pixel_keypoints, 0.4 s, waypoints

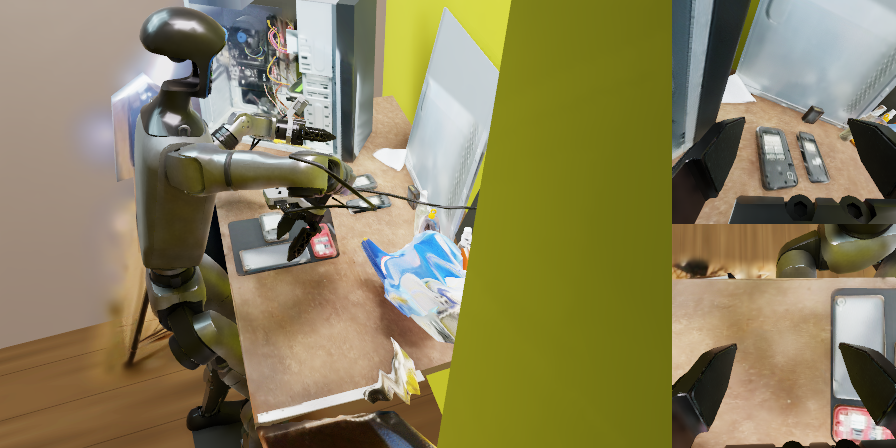R -98 41 1238, -51 81 28, -31 -47 83, 80. L -13 -208 1519, 99 13 8, 6 18 -98, 82. Camera 917, -1 -78 -63

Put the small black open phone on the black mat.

R481455500456552498444512502 L490400448538447474526429471
